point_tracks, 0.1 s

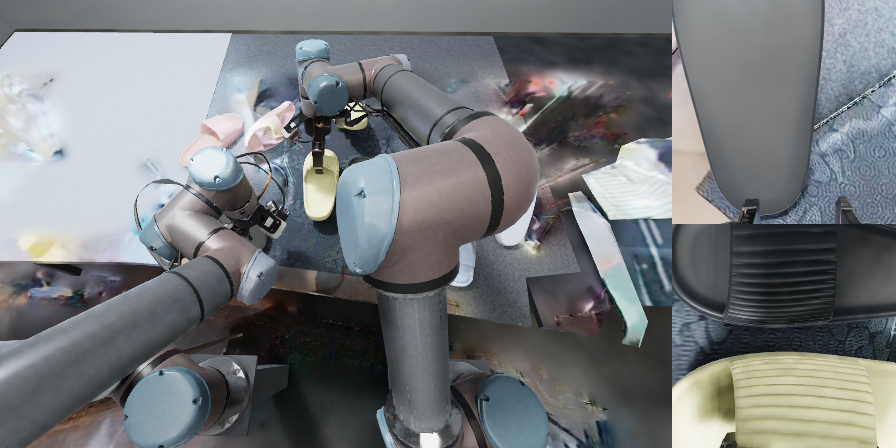R -49 -180 843, 0 66 76, -2 76 -65, 71. L -205 18 735, -2 36 93, 86 -47 20, 50. Camera 764, 0 -44 -90
0: (317.9, 128.8, 0.752)
1: (320.8, 155.9, 0.873)
2: (319.0, 174.4, 0.813)
10: (246.1, 212.7, 0.623)
11: (270.7, 224.5, 0.742)
12: (246.5, 237.0, 0.728)

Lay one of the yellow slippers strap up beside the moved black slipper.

0: (317.9, 128.8, 0.752)
1: (320.4, 159.7, 0.860)
2: (319.4, 170.2, 0.826)
10: (244.6, 228.1, 0.641)
11: (264.4, 233.9, 0.764)
12: (241.1, 247.1, 0.745)
